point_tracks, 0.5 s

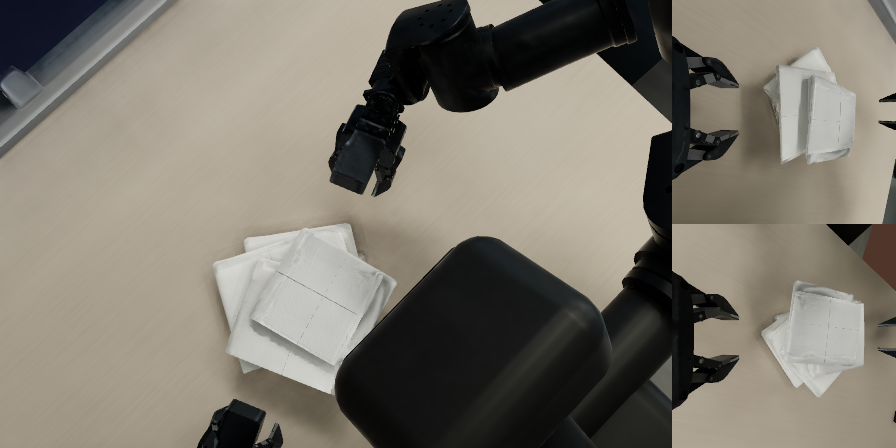R 35 -68 1100, -17 53 83, -92 -39 6, 53. L -122 288 1056, 19 -31 93, 92 39 -6, 61. Camera 1168, 0 -17 -99
0: (376.6, 126.9, 1.000)
1: (381.8, 187.9, 1.097)
2: (336.7, 168.7, 1.102)
10: (223.1, 476.8, 0.944)
11: (277.2, 436.0, 1.053)
12: (225.6, 412.8, 1.058)

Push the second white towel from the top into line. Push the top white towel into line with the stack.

0: (376.8, 164.6, 1.002)
1: (388.3, 220.4, 1.103)
2: (333.5, 194.2, 1.110)
10: (237.1, 449.9, 0.948)
11: (290.5, 420.1, 1.061)
12: (231.1, 395.1, 1.067)
